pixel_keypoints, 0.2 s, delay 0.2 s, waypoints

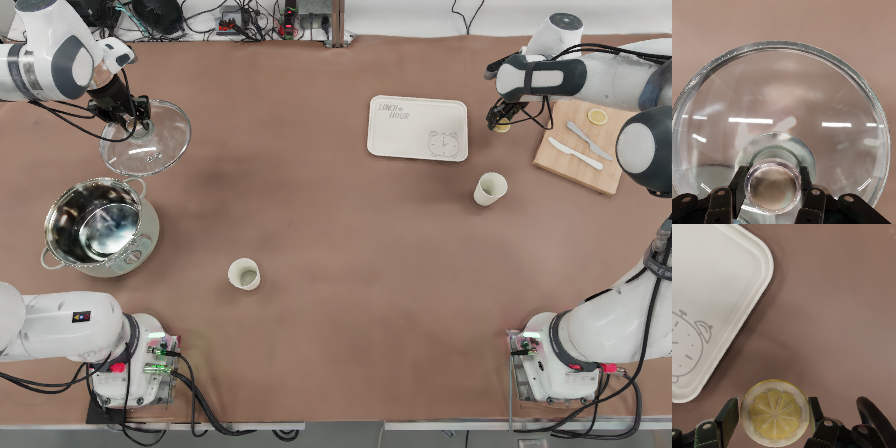R 480 -297 1164, -2 38 92, 86 -47 21, 58. L -503 -247 1002, 2 38 93, 100 -9 2, 42. Camera 1068, -1 -36 -93

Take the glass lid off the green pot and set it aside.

R658319482637364488650352482 L297296561326340555312342556
